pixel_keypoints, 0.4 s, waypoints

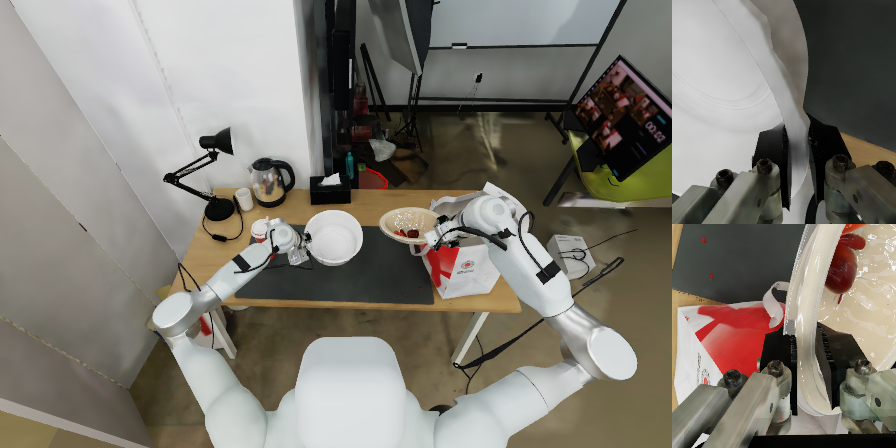R 306 44 1022, -13 21 97, -38 -91 15, 10. L -113 70 1294, 19 10 98, -92 36 15, 9. Camera 1161, -2 -67 -75

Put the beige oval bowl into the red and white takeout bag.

R650477495631499494630490495 L465531554473542544476540546
